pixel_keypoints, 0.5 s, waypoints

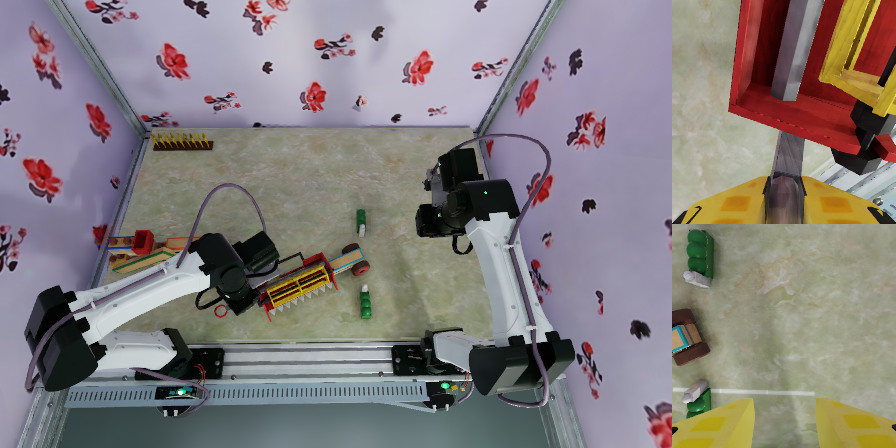R 214 5 781, -5 18 98, 100 -6 6, 31. L -217 174 824, -7 47 88, 65 69 -32, 14. Camera 912, 2 -48 -88

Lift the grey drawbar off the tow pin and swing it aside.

R616487500585504500607502500 L399601498414630501407620495
